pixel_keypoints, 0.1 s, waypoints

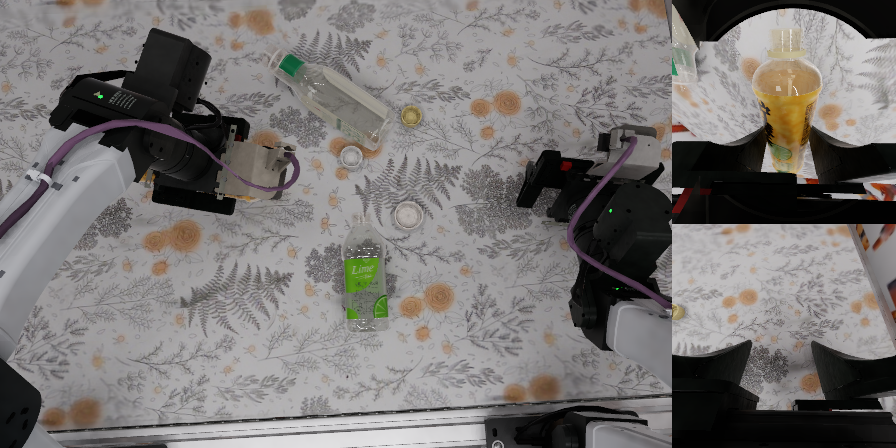R 320 -76 765, 8 -80 60, 99 11 1, 94. L -179 -73 727, 24 11 97, -18 98 -7, 62. Camera 777, 1 -19 -98

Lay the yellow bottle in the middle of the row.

R745523500 L306391468355461476365376471
